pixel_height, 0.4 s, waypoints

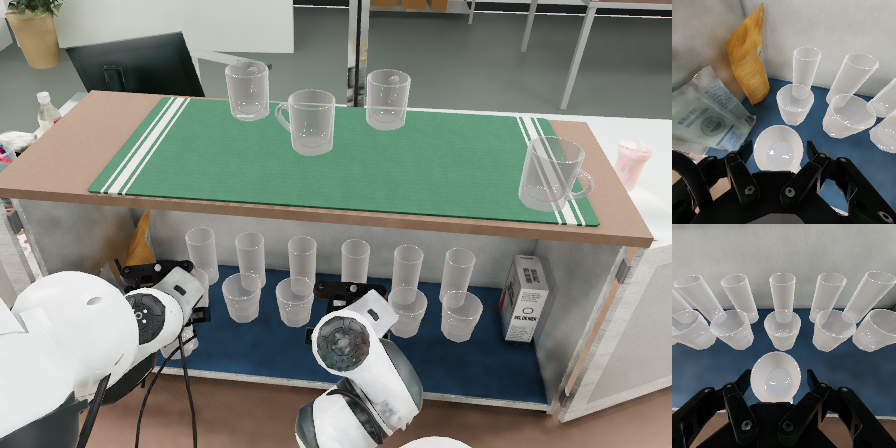R 40 797 684, 5 73 68, 100 -1 -7, 88. L -300 796 721, -13 74 66, 98 0 19, 87. Camera 903, 1 61 79, 100 -2 0

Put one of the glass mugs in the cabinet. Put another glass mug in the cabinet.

R370349188501501500499 L188322189500508500501
